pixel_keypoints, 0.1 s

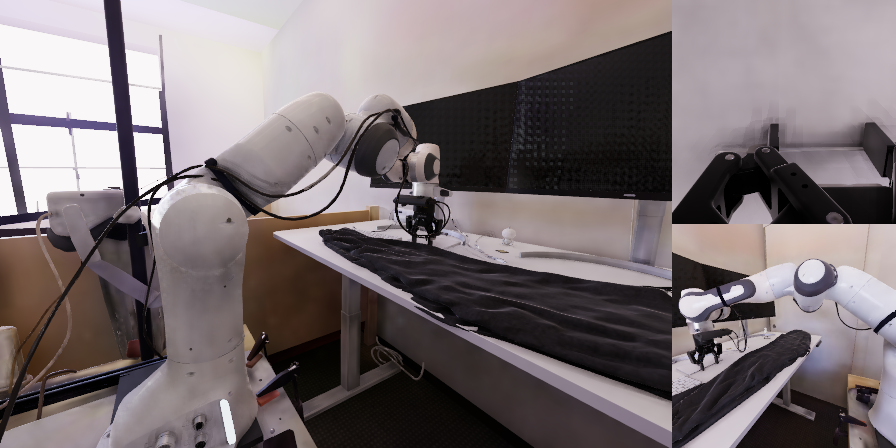R 312 71 985, -2 99 16, -59 -14 80, 64. Camera 242, 0 -99 -17

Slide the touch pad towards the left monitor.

R588481503598533499576526508
